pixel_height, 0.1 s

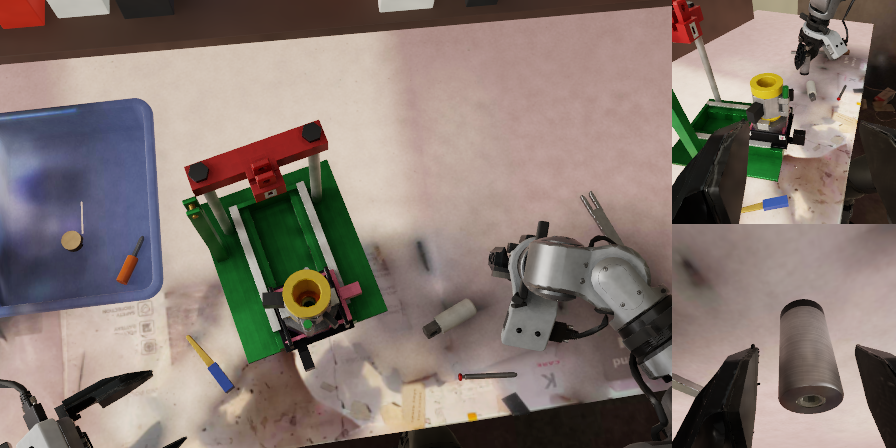R 218 865 198, 4 97 25, -99 0 17, 53. L -158 689 23, 84 21 50, 51 0 -86, 60. Camera 899, 0 96 27, 100 0 0

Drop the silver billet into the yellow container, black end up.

R521264033501500500461 L158411210500500500501
